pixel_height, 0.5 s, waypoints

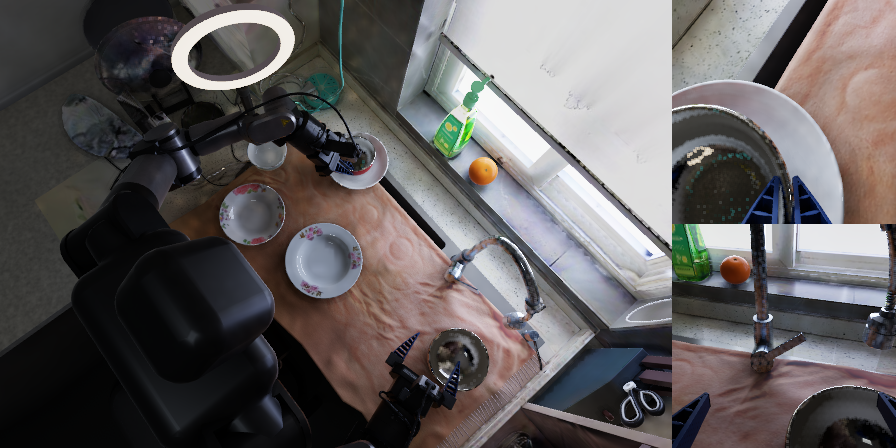R 225 976 1, 57 25 78, 81 -3 -59, 101. L 41 1064 479, 65 74 -19, -36 7 -93, 8. Camera 1129, 0 96 29, 100 0 0

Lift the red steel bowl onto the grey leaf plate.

L349172057500500500492
